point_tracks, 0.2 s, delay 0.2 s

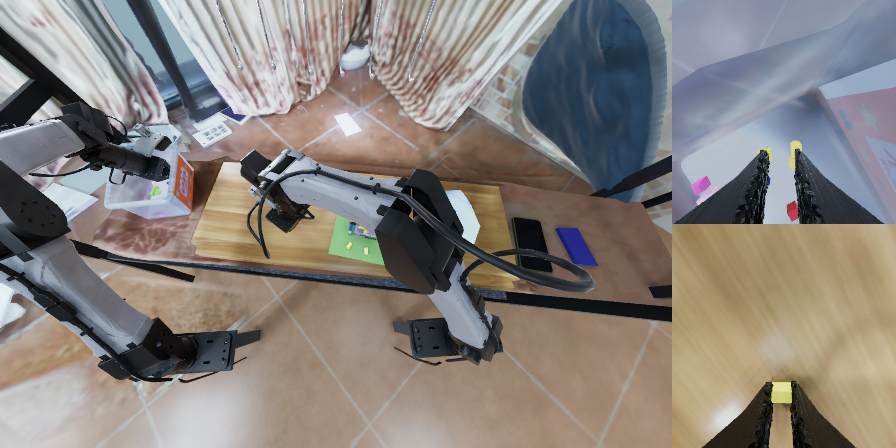R -127 -9 591, -15 31 94, 57 -74 34, 14. L -513 -156 646, 12 3 99, 95 30 -12, 20. Camera 555, 2 -40 -92
0: (288.7, 204.0, 0.479)
1: (287.2, 225.4, 0.585)
2: (295.0, 216.5, 0.597)
10: (127.2, 160.5, 0.527)
11: (175.6, 175.2, 0.644)
12: (164.7, 171.8, 0.649)

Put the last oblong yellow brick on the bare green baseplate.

0: (287.3, 198.8, 0.454)
1: (286.4, 221.8, 0.561)
2: (294.1, 213.6, 0.572)
10: (99.4, 139.4, 0.464)
11: (159.0, 159.8, 0.581)
12: (146.9, 156.1, 0.586)
